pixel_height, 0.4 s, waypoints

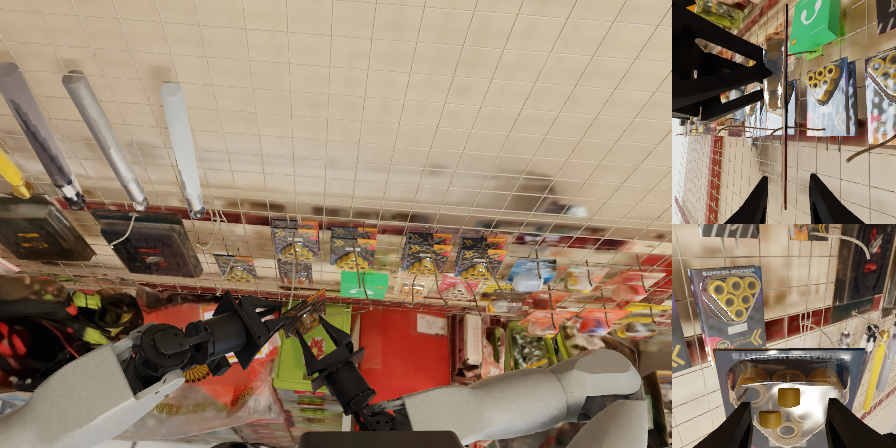R -37 925 308, -55 1 84, -84 -1 -55, 42. L -82 841 302, 70 54 47, -56 -1 83, 25. Camera 1434, 1 87 49, 100 -1 0

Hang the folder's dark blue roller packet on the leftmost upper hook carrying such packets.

R311328510500500500474 L281315592500501500475
